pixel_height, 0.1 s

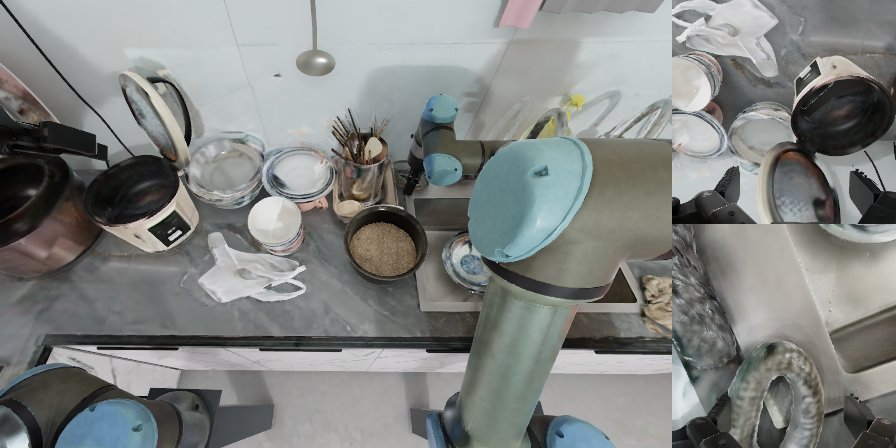R 227 744 595, 0 99 11, -40 10 -91, 88. L -401 322 322, 4 86 51, -100 3 3, 87. Camera 943, -2 86 51, 100 2 0

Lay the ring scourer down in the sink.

R411184199496500501500
